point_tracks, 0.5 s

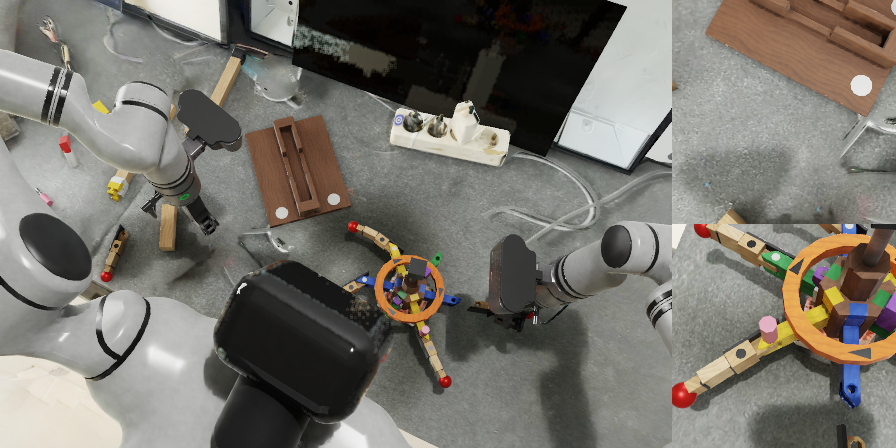R 249 131 965, -25 32 91, 16 -92 36, 15. L -211 -5 965, -2 32 95, 70 68 -21, 24. Camera 1013, 0 -38 -93
0: (538.5, 291.2, 0.855)
1: (495.2, 319.0, 0.959)
2: (496.7, 297.2, 0.971)
10: (184.1, 192.9, 0.851)
11: (209.9, 230.5, 0.960)
12: (191.5, 211.3, 0.969)

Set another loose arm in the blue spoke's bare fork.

0: (528.8, 290.9, 0.865)
1: (487.5, 313.8, 0.971)
2: (488.4, 301.5, 0.978)
10: (168.0, 193.2, 0.857)
11: (194.6, 228.8, 0.968)
12: (174.8, 211.7, 0.975)
